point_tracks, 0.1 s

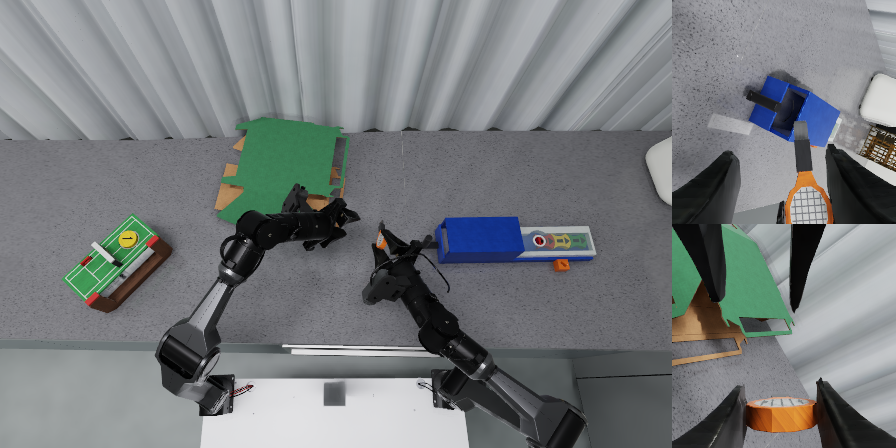R 101 39 865, -38 -71 60, 45 -70 -55, 36. L 24 0 882, 71 -3 70, 51 -67 -54, 46. Camera 1056, 0 -38 -92
0: (409.5, 286.4, 0.794)
1: (376.0, 250.7, 0.881)
2: (389.2, 233.3, 0.850)
10: (305.2, 226.0, 0.798)
11: (354.7, 213.8, 0.864)
12: (339.2, 233.8, 0.900)

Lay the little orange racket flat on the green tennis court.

0: (409.5, 285.0, 0.793)
1: (378.1, 247.2, 0.878)
2: (389.5, 232.4, 0.850)
10: (310.8, 228.7, 0.781)
11: (364.1, 217.0, 0.837)
12: (349.5, 237.6, 0.875)
